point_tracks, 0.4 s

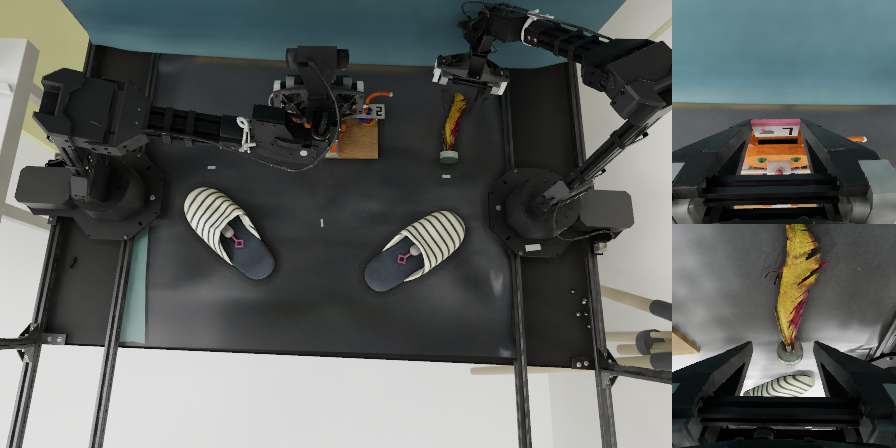R 275 -267 959, -10 59 80, 98 21 -3, 56. L -29 -273 774, 0 -76 65, 100 1 1, 43. Camera 943, 1 -23 -97
0: (477.7, 57.7, 0.863)
1: (441.4, 102.3, 0.960)
2: (474.8, 109.0, 0.958)
10: (318.4, 112.7, 0.695)
11: (337.3, 74.3, 0.774)
12: (302.8, 73.8, 0.773)

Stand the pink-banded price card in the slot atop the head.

0: (476.9, 61.4, 0.868)
1: (441.7, 106.4, 0.965)
2: (475.6, 112.4, 0.962)
10: (318.4, 112.7, 0.695)
11: (334.1, 74.2, 0.774)
12: (305.8, 73.8, 0.773)
